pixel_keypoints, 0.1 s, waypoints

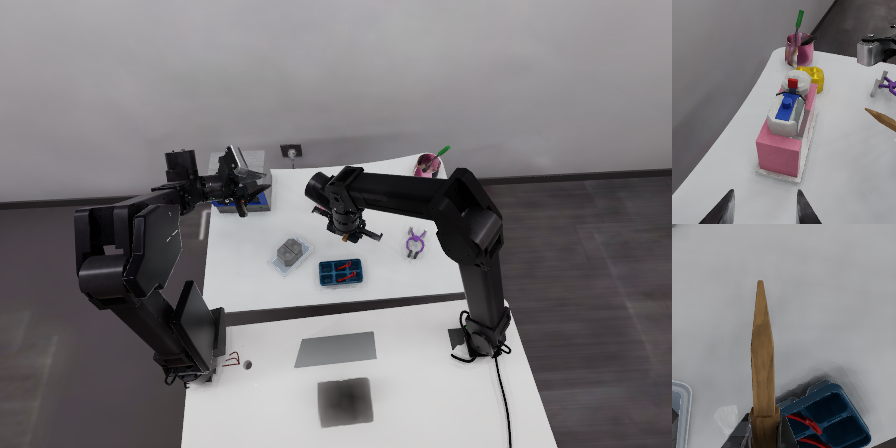R 26 29 920, 4 36 93, 89 41 -20, 13. L -173 -101 874, 85 -19 49, 42 81 -41, 28. Camera 931, -2 -46 -89

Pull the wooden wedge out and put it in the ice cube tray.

R503495492502519492507526493 L377447499432450495425423499
